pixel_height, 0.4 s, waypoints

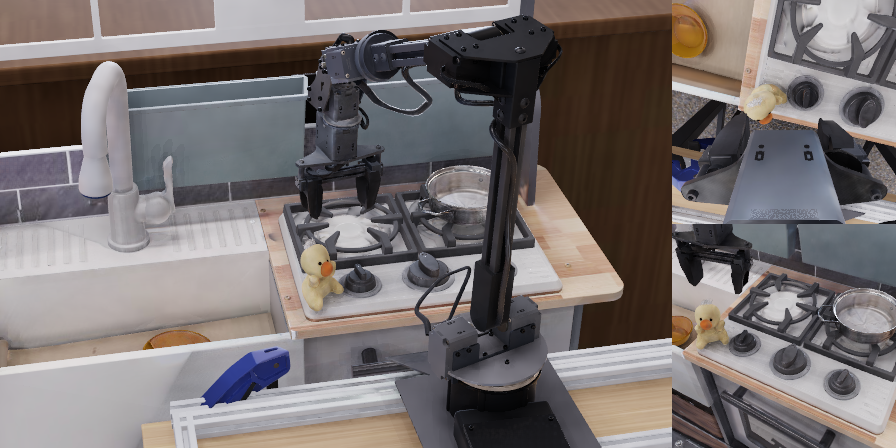R 4 714 1166, -4 100 -2, 91 4 42, 55. Camera 830, 0 54 84, 100 0 0

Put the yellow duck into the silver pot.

R321209111502489499501
